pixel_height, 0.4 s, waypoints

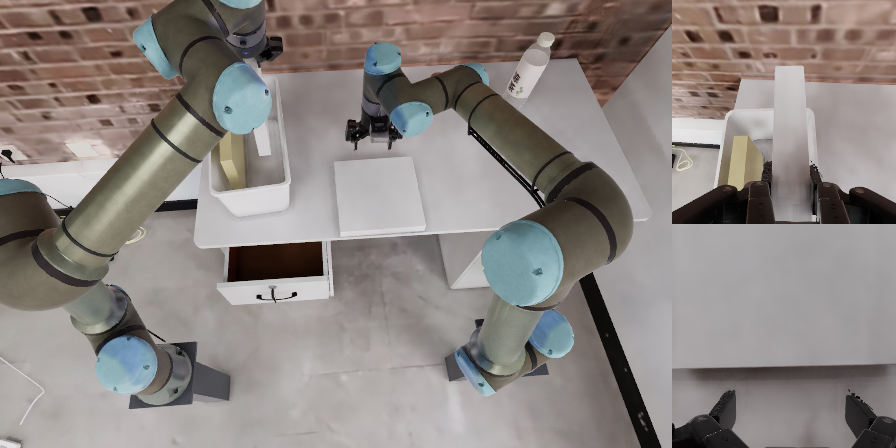R 93 867 678, 0 100 5, -100 0 -5, 88. L -185 573 673, -15 86 49, 99 8 15, 29. Camera 914, -1 89 45, 100 1 0

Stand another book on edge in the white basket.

R372147047 L272113188497500516471
